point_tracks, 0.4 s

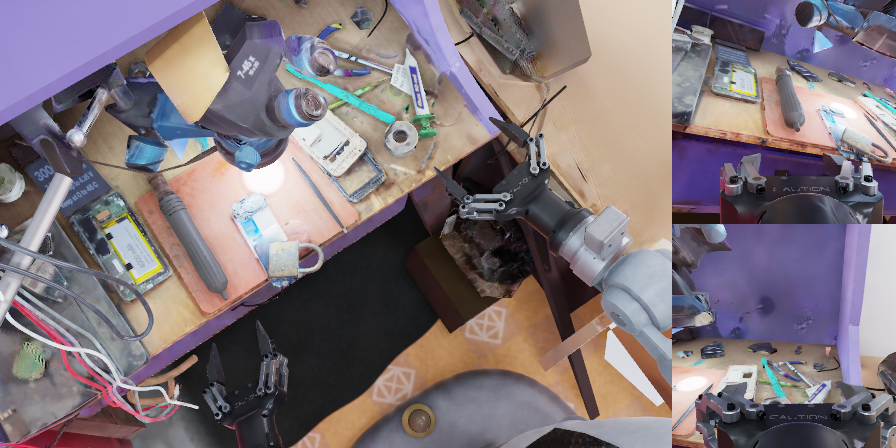R 164 -106 978, -66 -64 40, 74 -66 17, 101. L -134 152 1006, -26 -75 61, 86 -47 -21, 71. Camera 1025, 0 -25 -97
0: (531.9, 199.9, 0.930)
1: (428.6, 172.3, 0.968)
2: (494.4, 113.3, 0.988)
10: (253.8, 418.1, 0.932)
11: (264.8, 322.2, 0.996)
12: (208.8, 352.0, 1.015)

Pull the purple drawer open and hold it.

10: (259.6, 403.7, 0.996)
11: (263.4, 321.5, 1.066)
12: (244.0, 336.2, 1.086)
